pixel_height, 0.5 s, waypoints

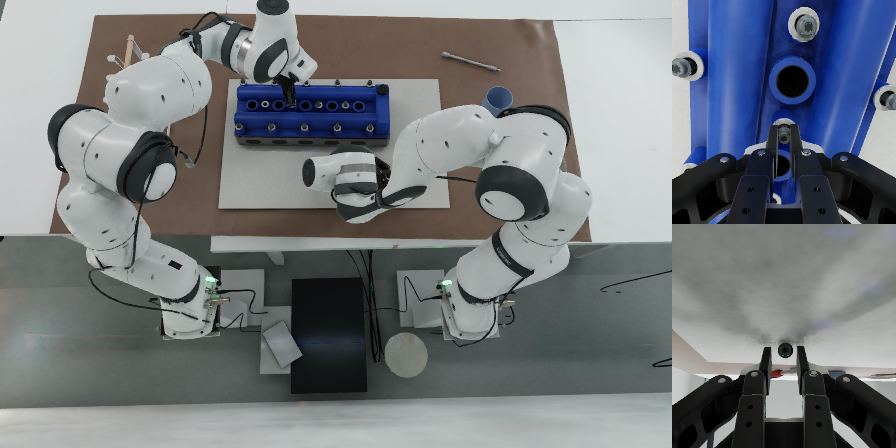R 183 1123 473, 73 65 20, -27 0 96, 24. L -135 1034 689, -1 100 -3, 15 -3 -99, 12. Camera 1149, 0 96 29, 100 0 0

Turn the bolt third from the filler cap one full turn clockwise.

R398181026500500500501 L292101114503601499488
